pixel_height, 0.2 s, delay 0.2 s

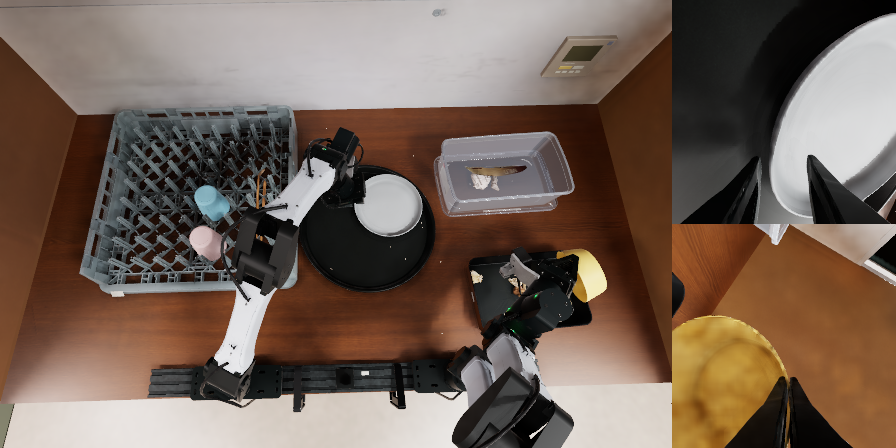R 502 735 202, 74 7 66, -25 -89 37, 4. L 57 878 404, 39 92 1, 92 -39 4, 31. Camera 919, 0 93 36, 100 0 0

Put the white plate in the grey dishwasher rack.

R572260183500500500496 L355204033497500501498
